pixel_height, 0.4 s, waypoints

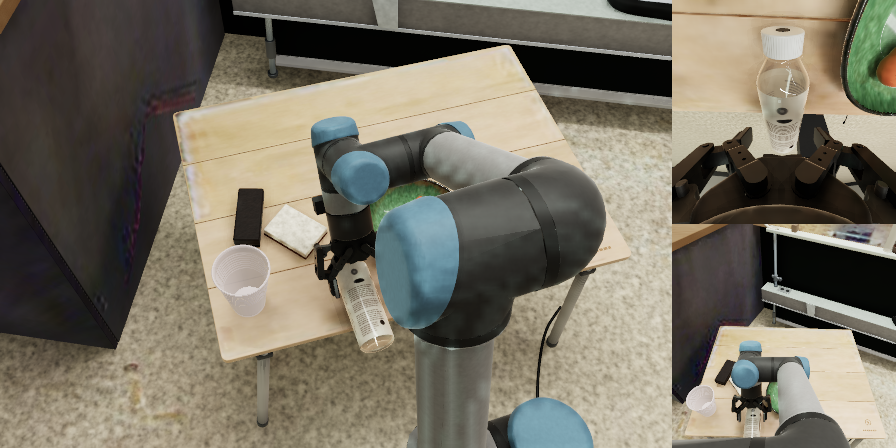R 44 1097 572, 17 82 -55, 95 0 30, 85. Camera 1171, 0 84 54, 100 0 0

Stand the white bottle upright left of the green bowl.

R361297036500500500501
